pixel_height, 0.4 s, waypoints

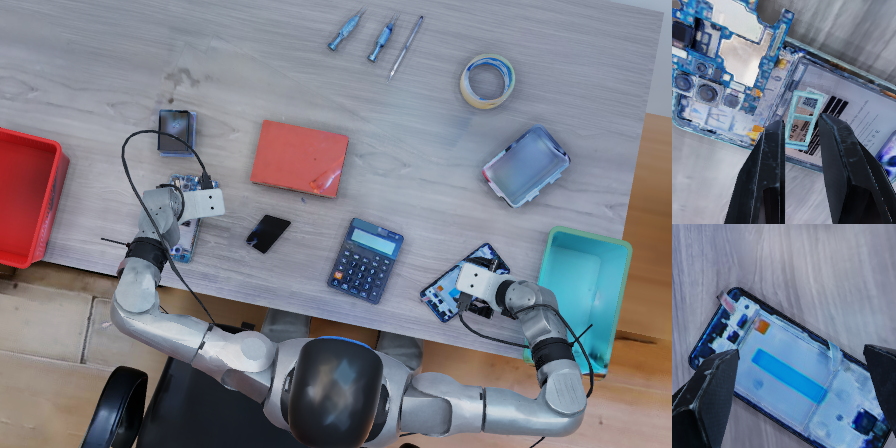R 231 1439 -27, -54 82 19, 35 1 94, 66. L -284 1469 96, 1 100 0, 17 0 -99, 15. Camera 1498, 0 100 5, 100 0 0

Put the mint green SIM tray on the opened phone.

R464281059500500500499 L179214021500493501487
